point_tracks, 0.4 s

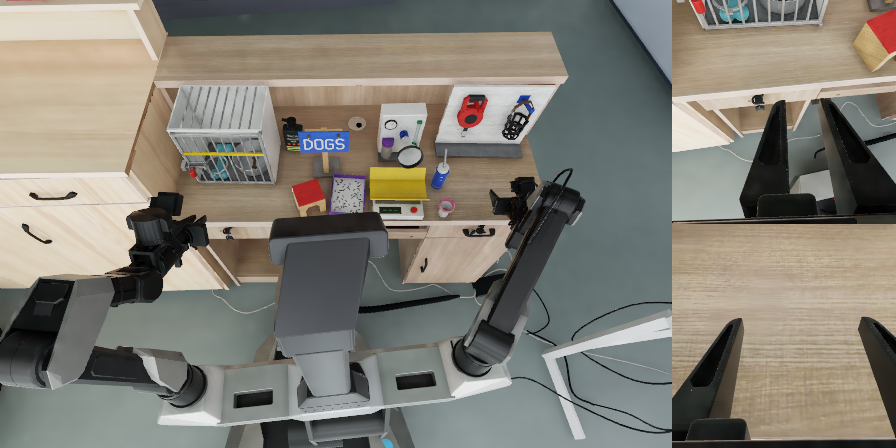R 490 -91 1081, 0 -61 79, 100 -1 -1, 68. L -310 -12 837, 11 -49 87, 99 6 -9, 19. Camera 997, -2 -46 -89
0: (520.9, 217.1, 0.986)
1: (489.4, 192.8, 1.082)
2: (519.7, 192.3, 1.081)
10: (171.8, 247.8, 0.733)
11: (206.5, 219.3, 0.835)
12: (189.6, 218.3, 0.838)

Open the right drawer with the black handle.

0: (516.3, 232.7, 0.976)
1: (483.4, 213.4, 1.084)
2: (513.8, 213.3, 1.083)
10: (171.8, 247.8, 0.733)
11: (206.6, 219.3, 0.835)
12: (189.6, 218.4, 0.838)
